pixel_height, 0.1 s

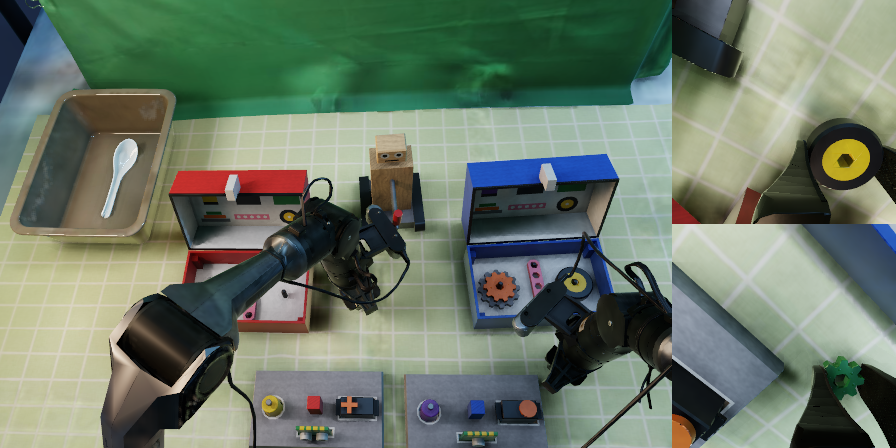R 257 837 233, -7 99 8, 73 0 69, 33. L -41 837 358, 9 99 5, 46 0 -89, 54. Camera 851, -7 87 49, 100 8 0

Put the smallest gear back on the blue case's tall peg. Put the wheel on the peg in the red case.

R565353052500500500467 L347278057504504498458
